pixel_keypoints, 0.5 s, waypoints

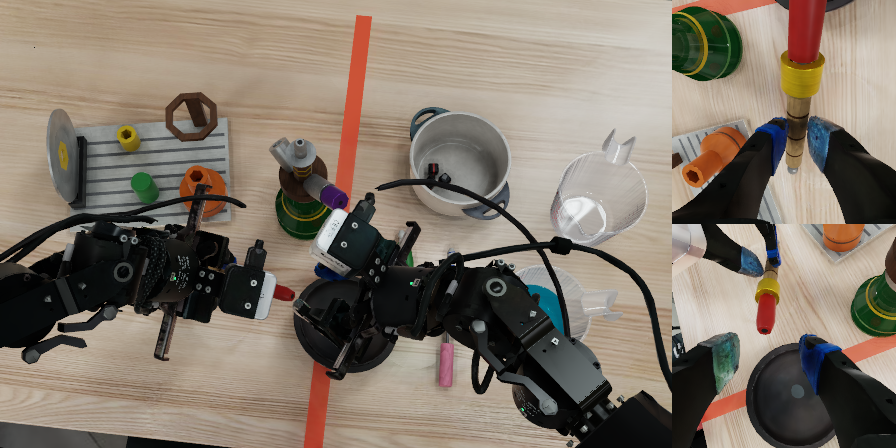R -24 62 782, -73 -2 68, 45 -77 46, 36. L -112 54 836, 36 11 93, -24 97 -2, 13. Camera 897, 0 -31 -95

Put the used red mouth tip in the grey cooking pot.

R577620512461634504487575507 L326568500390593500394564500
